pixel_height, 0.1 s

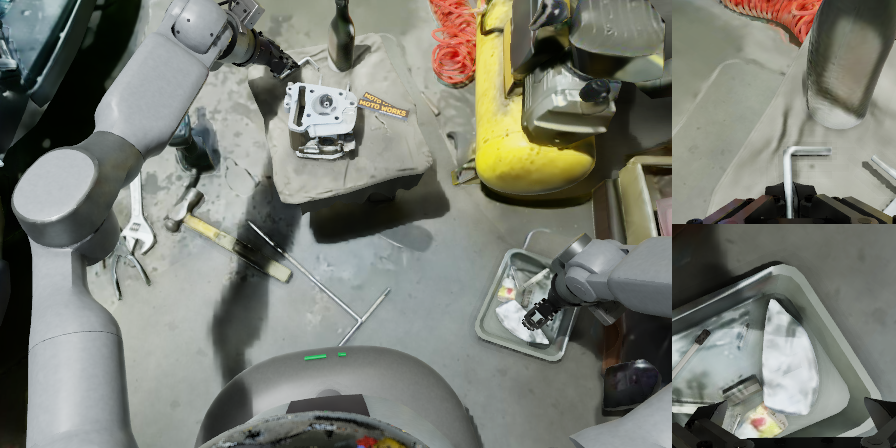R 434 1087 165, 6 100 -7, -76 0 -65, 97. L -82 893 638, 44 82 37, 66 -1 -75, 6. Camera 1252, 0 95 31, 100 0 0

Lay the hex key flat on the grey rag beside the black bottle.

R541311165500500500500 L294066351500500502494
